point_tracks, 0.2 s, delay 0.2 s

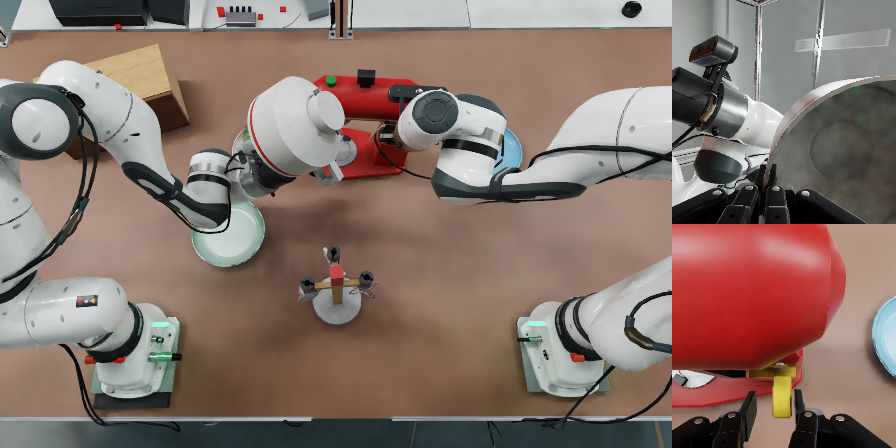R 167 -201 988, 3 -7 100, 100 6 -3, 36. L -26 -151 817, 74 -20 -65, -67 -30 -68, 4. Camera 1058, -1 -36 -93
0: (411.4, 135.0, 0.868)
1: (392.6, 141.8, 0.988)
2: (415.3, 143.0, 0.987)
10: (284.5, 166.7, 0.895)
11: (318.8, 147.1, 0.809)
12: (327.1, 152.2, 0.825)

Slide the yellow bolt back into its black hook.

0: (399.7, 134.4, 0.874)
1: (382.7, 141.4, 0.994)
2: (405.5, 142.6, 0.992)
10: (284.5, 166.7, 0.895)
11: (319.5, 147.6, 0.810)
12: (326.4, 151.9, 0.824)
